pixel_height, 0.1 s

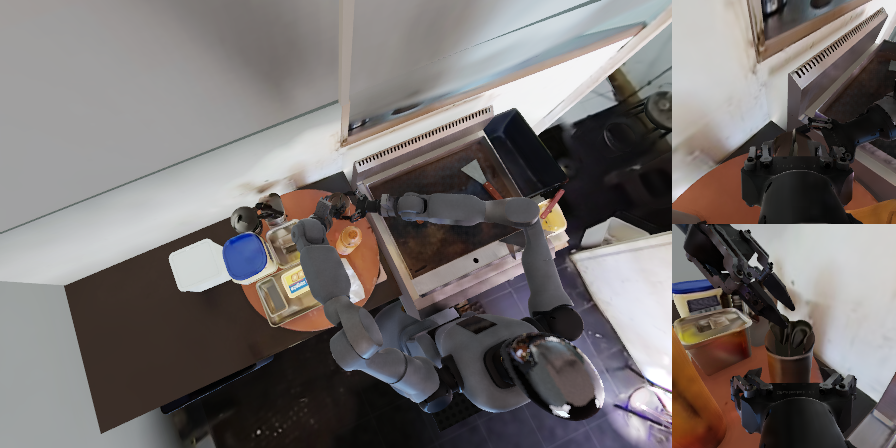R 11 1304 389, -88 44 17, 19 0 98, 92. L 1 1210 385, 28 73 62, 91 0 -41, 55. Camera 1345, 0 97 23, 100 0 0

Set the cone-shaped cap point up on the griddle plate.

R347205065500500501501 L330201159501500499541
